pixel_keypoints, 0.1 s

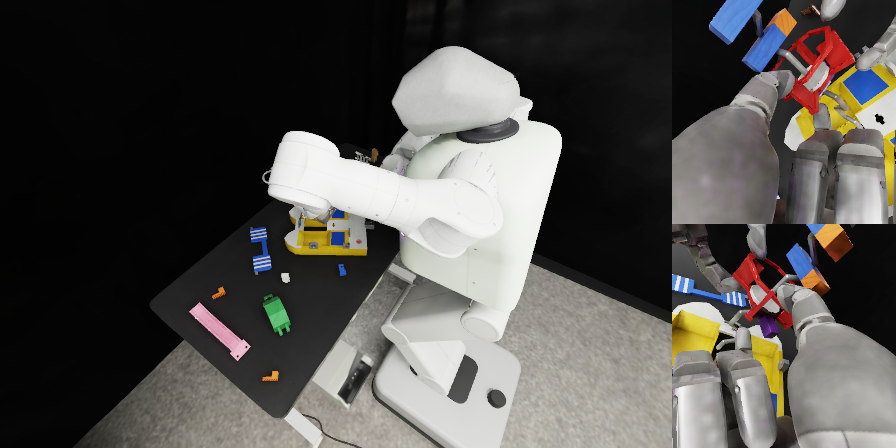R 19 -112 1073, -98 9 -18, 2 -85 -53, 43, tips -50 -70 199, -48 -125 200, -24 -79 96, -4 -83 91, 16 -88 80. L -43 -100 1052, 34 -50 79, 0 84 54, 30, tips -45 75 197, -45 115 198, -25 76 100, -5 79 94, 14 83 85. Camera 935, 0 -67 -74

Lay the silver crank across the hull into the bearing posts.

R536450499504463497504443502r500500500l500500500 L474482500488464496488451504t500500500i500500500
